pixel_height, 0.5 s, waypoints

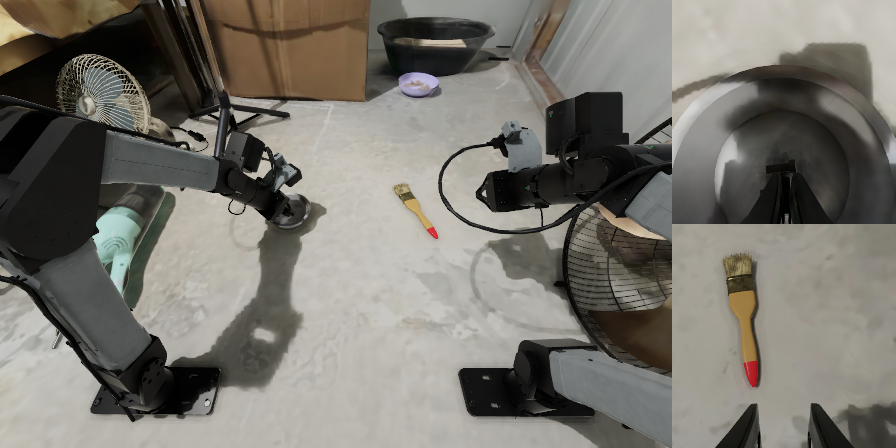R 284 364 378, -11 74 66, 98 -1 17, 26. L -134 506 476, 40 82 41, 71 0 -70, 6. Camera 545, -1 77 64, 100 1 0

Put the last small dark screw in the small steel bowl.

R488193181500500500501 L288209031501500499519
